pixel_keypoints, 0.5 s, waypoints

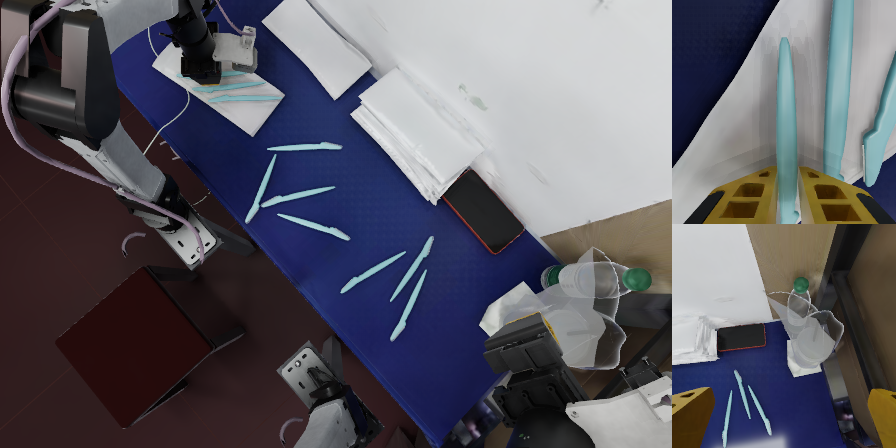R 222 145 393, 59 -28 75, 54 84 -12, 94. L -245 -299 834, -2 17 98, 5 98 -17, 10. Camera 812, 0 -14 -99

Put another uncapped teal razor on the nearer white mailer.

R708862500700652500772811500 L359219497378289497378259499
